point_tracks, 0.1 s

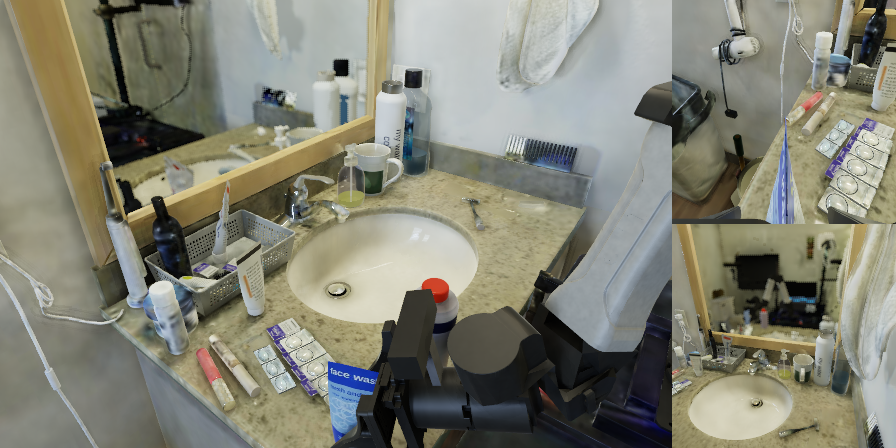R 16 224 500, -89 14 42, 31 -49 82, 74. Camera 495, -1 -86 -50
0: (458.0, 428.1, 0.449)
1: (337.7, 461.4, 0.461)
2: (361.2, 389.7, 0.538)

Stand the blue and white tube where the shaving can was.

0: (456.6, 427.3, 0.448)
1: (335.5, 460.8, 0.458)
2: (359.0, 389.2, 0.536)
